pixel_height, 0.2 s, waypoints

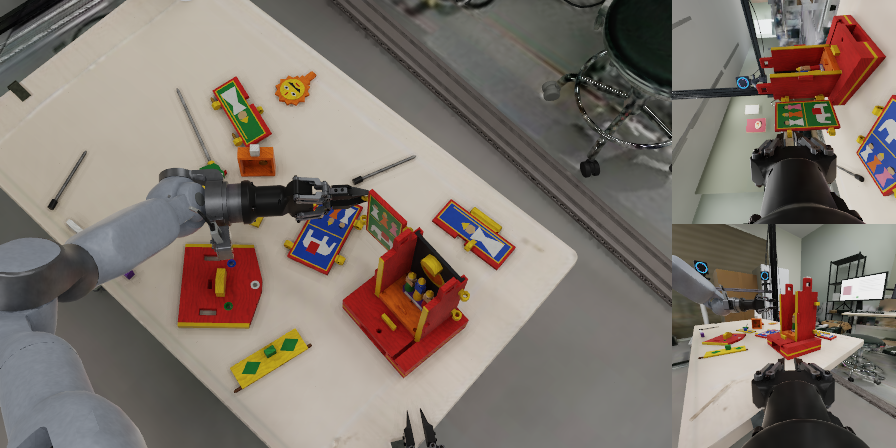R 121 1292 272, -14 21 97, 99 1 14, 20. L 42 1179 594, 100 0 6, 0 100 -1, 22. Camera 1335, 0 91 42, 100 0 0

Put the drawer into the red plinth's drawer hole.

R415416043500500500499 L354197156500500500501
